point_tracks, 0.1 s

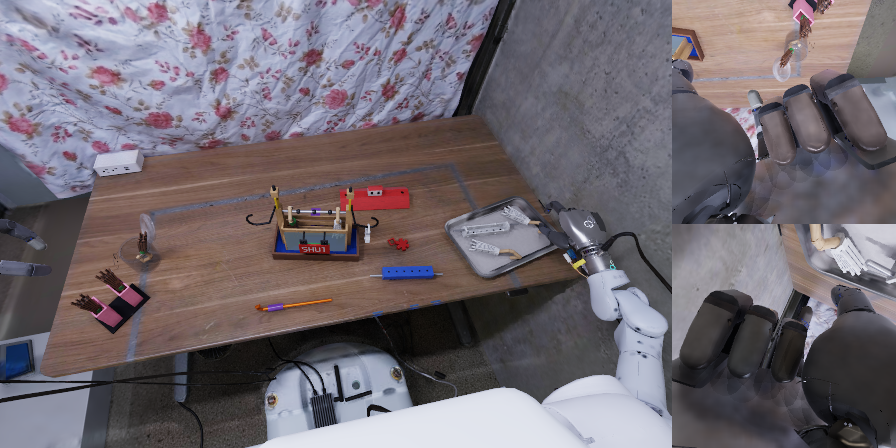R 598 -15 955, -4 -16 99, -32 94 14, 27, tips -45 -137 236, -44 -173 239, -20 -140 138, -1 -141 133, 16 -150 128. L -457 59 510, 37 53 76, -66 -42 62, 59, tips -91 129 214, -93 203 219, -43 153 124, -25 150 119, -9 162 112. Camera 878, 0 -57 -83
0: (576.8, 225.4, 0.837)
1: (548.7, 210.9, 0.952)
2: (542.0, 226.2, 0.959)
3: (-0.045, -0.137, 0.236)
4: (-0.044, -0.173, 0.239)
5: (-0.020, -0.140, 0.138)
6: (-0.001, -0.141, 0.133)
7: (0.016, -0.150, 0.128)
10: (-65.1, 219.9, 0.419)
11: (33.6, 250.3, 0.534)
12: (38.7, 276.2, 0.485)
13: (-0.091, 0.129, 0.214)
14: (-0.093, 0.203, 0.219)
15: (-0.043, 0.153, 0.124)
16: (-0.025, 0.150, 0.119)
17: (-0.009, 0.162, 0.112)

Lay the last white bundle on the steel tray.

0: (571.7, 229.5, 0.817)
1: (543.4, 214.1, 0.932)
2: (537.9, 231.2, 0.939)
10: (-64.9, 219.7, 0.419)
11: (33.6, 250.4, 0.534)
12: (38.7, 276.1, 0.485)
13: (-0.091, 0.128, 0.214)
14: (-0.094, 0.204, 0.219)
